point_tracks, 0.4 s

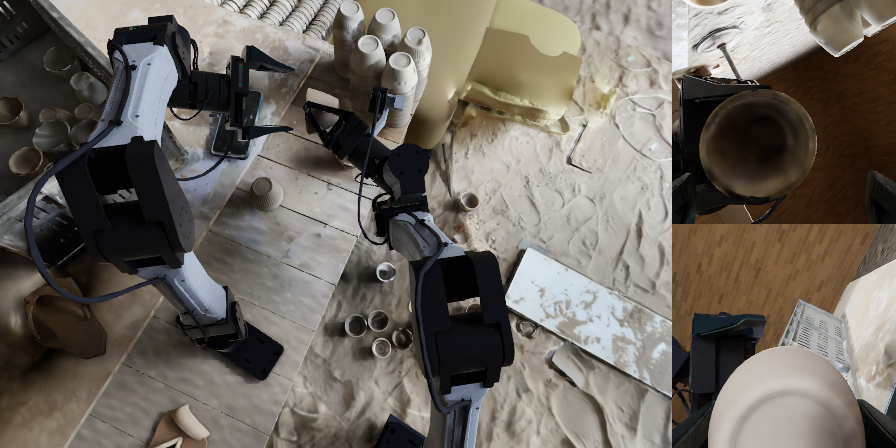R -32 -181 690, -77 -63 4, 12 -8 99, 67. L -82 -197 673, 93 0 36, 5 -99 -14, 88. Camera 785, 0 -33 -94
0: (373.5, 159.5, 0.685)
1: (311.8, 108.3, 0.648)
2: (320.7, 117.7, 0.733)
10: (205.8, 91.7, 0.630)
11: (285.8, 64.9, 0.665)
12: (283.3, 134.7, 0.680)

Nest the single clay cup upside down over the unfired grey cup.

0: (362.1, 166.1, 0.655)
1: (285.8, 139.6, 0.664)
2: (313.9, 136.7, 0.733)
10: (196.1, 59.9, 0.638)
11: (276.6, 56.3, 0.699)
12: (253.2, 117.6, 0.731)
